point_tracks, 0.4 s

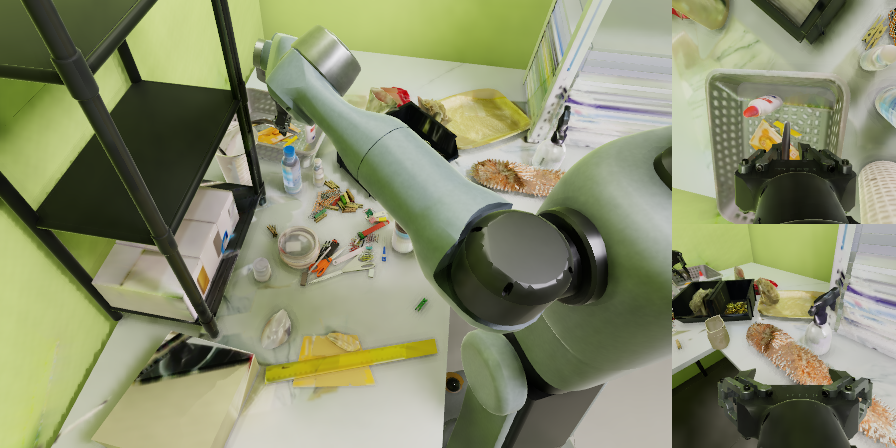R 597 -87 1002, -45 -20 87, 84 -41 35, 103. L -136 -252 1203, -10 30 95, -25 92 -31, 24. Camera 875, 0 -60 -80
0: (660.9, 192.5, 0.898)
1: (584.9, 195.7, 0.981)
2: (619.9, 175.1, 1.024)
10: (285.0, 106.0, 1.089)
11: (283.1, 137.4, 1.196)
12: (287.8, 123.5, 1.210)

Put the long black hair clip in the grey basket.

10: (283.5, 108.6, 1.104)
11: (283.4, 135.6, 1.215)
12: (285.4, 129.3, 1.222)
